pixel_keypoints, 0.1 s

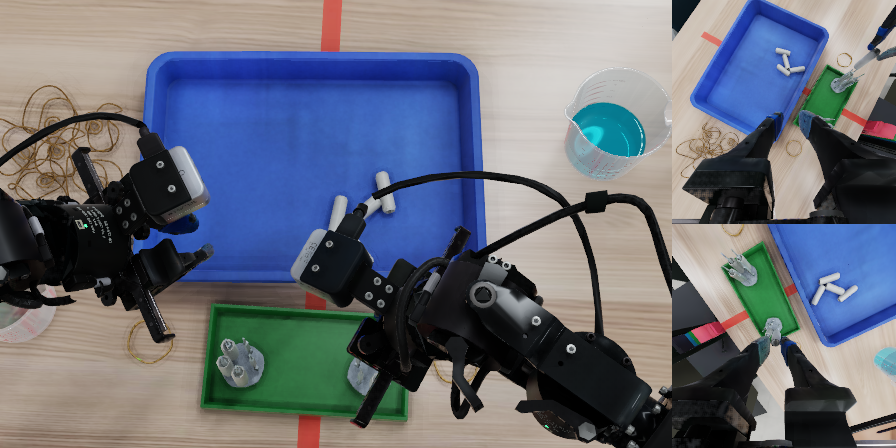R 34 86 783, -27 16 95, 49 -83 28, 12. L -113 12 788, 58 -2 82, 44 85 -30, 20. Camera 900, 0 -32 -95

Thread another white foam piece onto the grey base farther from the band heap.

R594645503533681503548638501 L248529500372550501354494499
